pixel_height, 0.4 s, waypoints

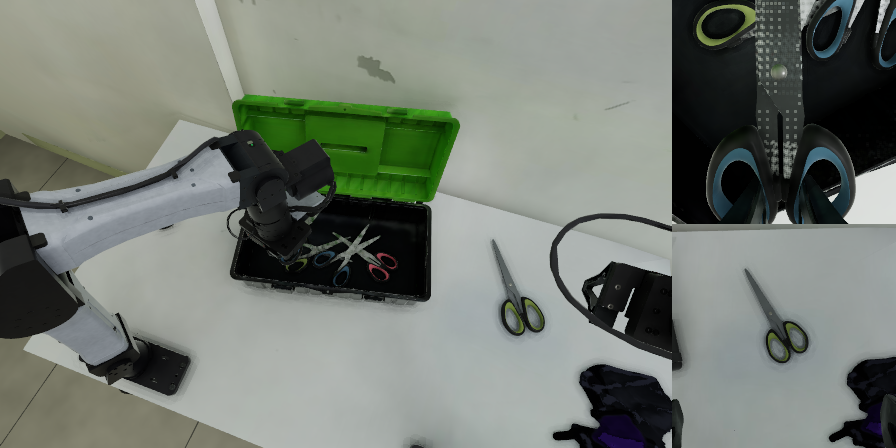R 345 403 87, 16 88 44, 94 0 -33, 98. L -96 594 225, 2 100 -6, 80 -5 -60, 18. Camera 718, 0 91 42, 100 0 0

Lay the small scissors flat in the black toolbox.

L264241161514446510482
